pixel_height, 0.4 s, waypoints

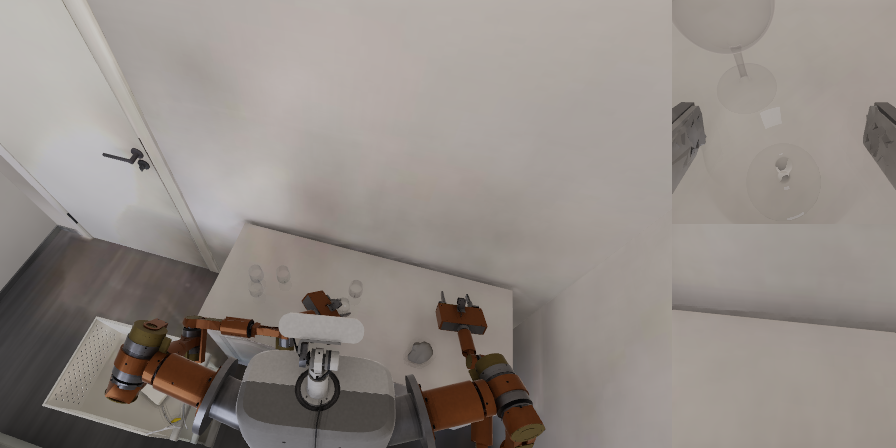R 479 1287 545, 9 37 93, 99 3 -11, 84. L 60 1320 510, 65 63 43, 55 0 -83, 55. Camera 1416, 2 83 56, 100 -3 0

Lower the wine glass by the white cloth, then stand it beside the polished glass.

R454296132500500500500 L342308094500500501529
